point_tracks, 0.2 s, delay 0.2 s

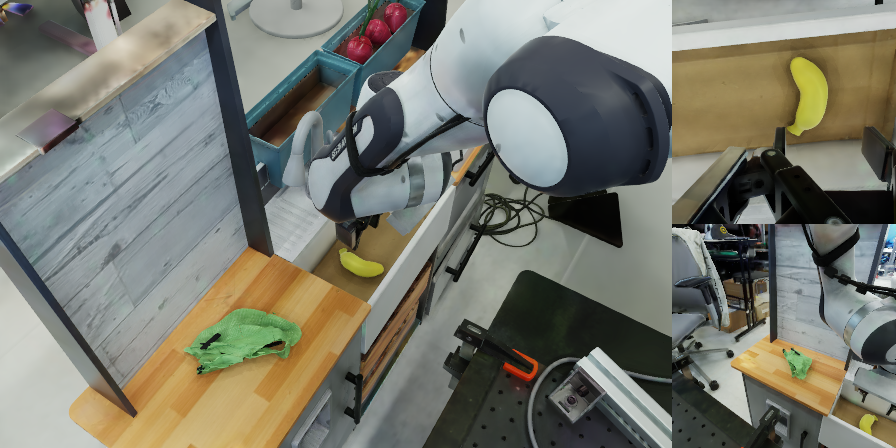R 46 16 1050, -8 58 81, -61 62 -50, 55. Camera 976, 0 -63 -78
0: (371.4, 190.7, 0.952)
1: (375.1, 220.1, 1.068)
2: (349.7, 247.1, 1.031)

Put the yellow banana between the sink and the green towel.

0: (365.8, 215.4, 1.002)
1: (371.4, 241.4, 1.118)
2: (344.6, 266.2, 1.083)
